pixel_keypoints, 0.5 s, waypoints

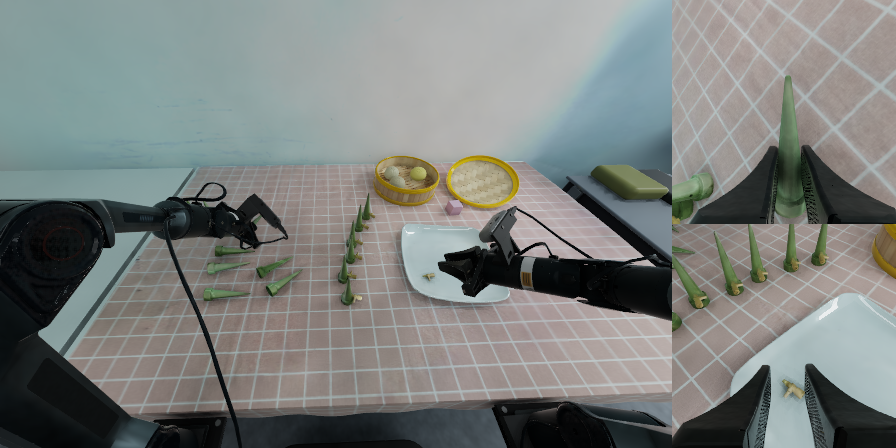R 243 83 493, -56 1 83, 71 -50 49, 23. L -244 8 640, -2 6 100, 66 75 -3, 15. Camera 515, 0 -69 -72

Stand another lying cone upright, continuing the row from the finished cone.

R677570500605567497616547503 L382501499405491498399486493
